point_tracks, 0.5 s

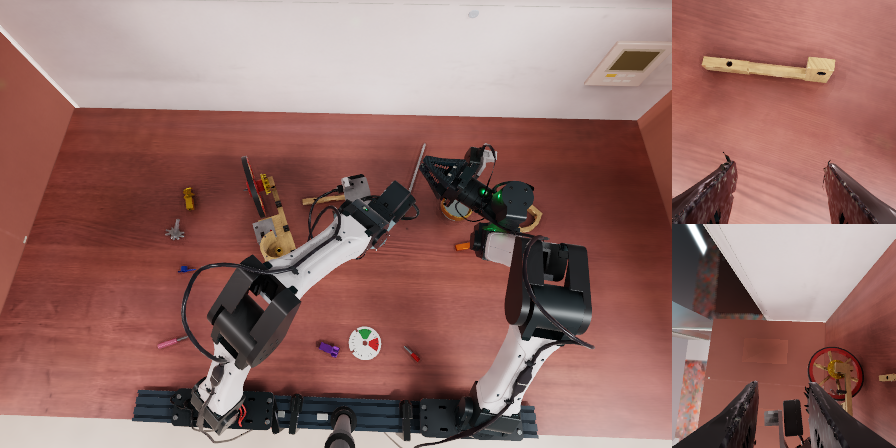R 191 -124 845, -81 -56 15, -5 34 94, 29. L 36 -15 912, -17 -17 97, 97 -20 13, 51. Camera 934, -1 -38 -93
0: (476.5, 196.4, 0.827)
1: (430.2, 159.2, 0.822)
2: (424.0, 170.3, 0.868)
10: (364.2, 226.7, 0.795)
11: (366.8, 214.2, 0.916)
12: (336.5, 220.5, 0.907)

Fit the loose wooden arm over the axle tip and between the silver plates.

0: (476.6, 196.4, 0.827)
1: (430.3, 159.1, 0.822)
2: (424.0, 170.3, 0.869)
10: (363.4, 195.4, 0.823)
11: (372.6, 189.4, 0.942)
12: (342.5, 192.6, 0.940)
